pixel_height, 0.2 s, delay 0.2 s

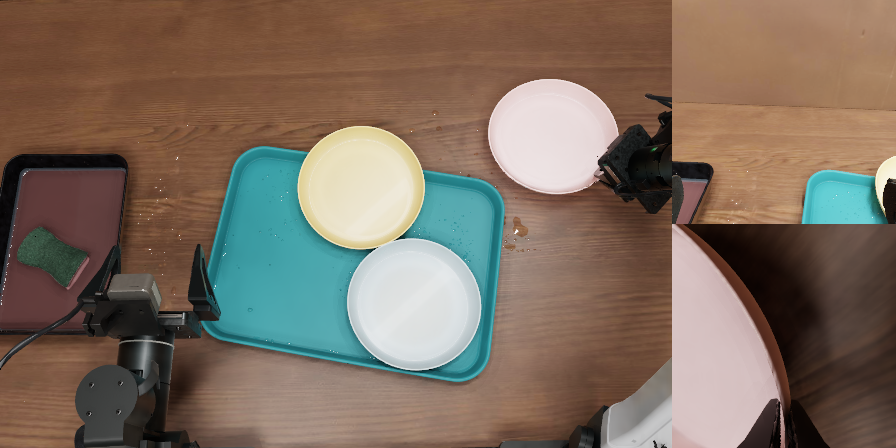R 355 862 368, -27 91 31, 66 41 -63, 6. L -220 713 208, 1 5 100, 100 -3 0, 94. Camera 918, -2 95 33, 100 2 0

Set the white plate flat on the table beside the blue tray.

R593174057500498506494 L157256206
